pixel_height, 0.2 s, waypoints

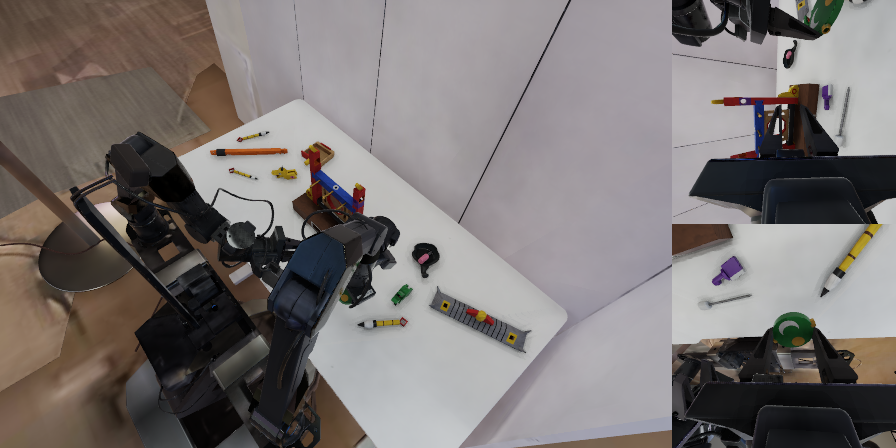R 26 780 345, -13 99 1, 51 8 -85, 52. L -74 738 435, 91 36 20, -29 91 -31, 27. Camera 900, 0 82 57, 100 0 0

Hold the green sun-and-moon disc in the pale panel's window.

R347292119500500500459 L314275131519500491499
